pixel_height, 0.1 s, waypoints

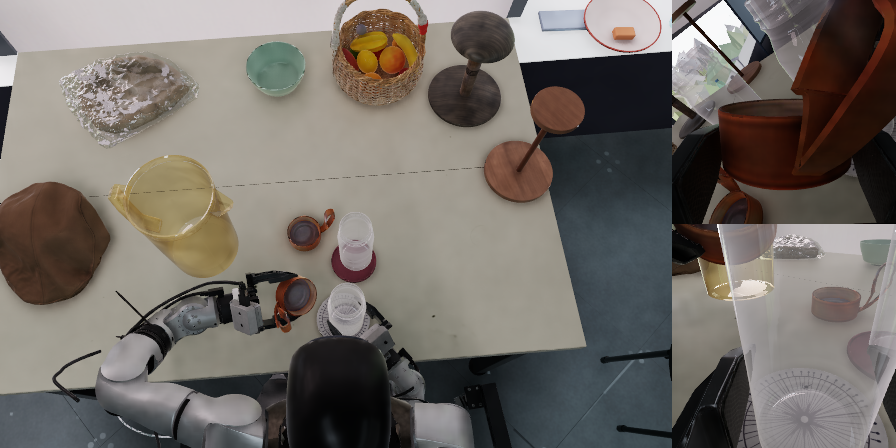R 5 1016 217, -64 1 77, 77 0 64, 64. L -86 946 234, 96 15 24, 11 57 -82, 67. Camera 1077, -1 93 36, 100 1 0

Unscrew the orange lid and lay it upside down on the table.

R347313059498501499459 L294303081465488495460
